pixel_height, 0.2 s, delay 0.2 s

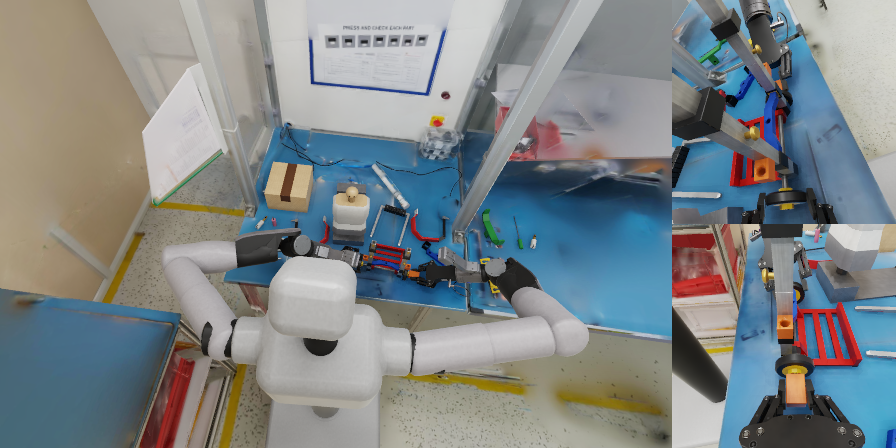R 279 1144 504, -84 52 18, 23 2 97, 22. L 88 1138 543, 74 66 10, -24 40 -88, 49. Camera 1173, 1 85 52, 100 -1 0

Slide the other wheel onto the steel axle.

R415275029500500500478 L360263035500500500457
